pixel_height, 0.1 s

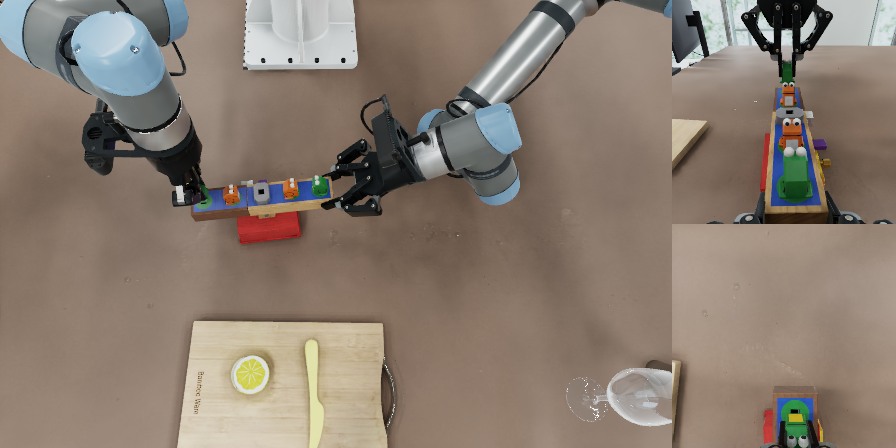R -200 656 338, 2 100 0, -11 0 99, 18. L 10 706 365, -85 51 -10, -11 1 99, 49. Camera 803, 4 92 39, 100 -4 0

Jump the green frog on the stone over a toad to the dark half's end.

R197191143500500500482 L326192098500500500460
